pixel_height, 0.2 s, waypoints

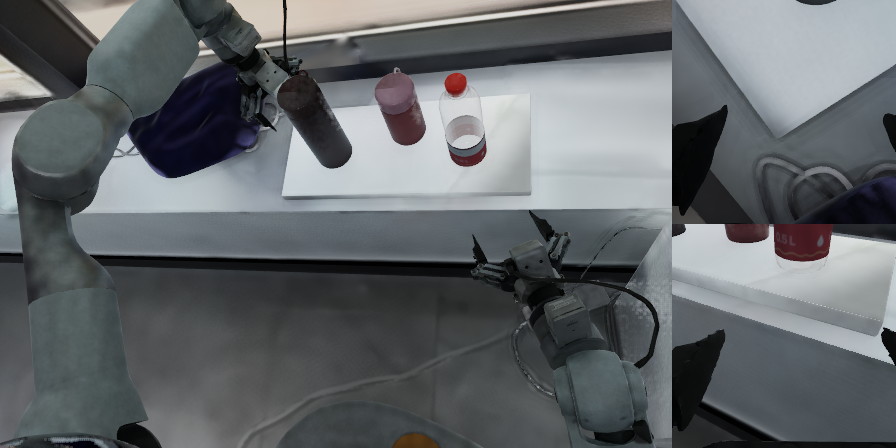R 13 825 329, -29 31 91, 95 0 30, 92. L -348 806 603, 16 98 -12, -69 2 -72, 92. Camera 1260, -28 88 39, 95 31 0

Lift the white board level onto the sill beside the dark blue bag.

done
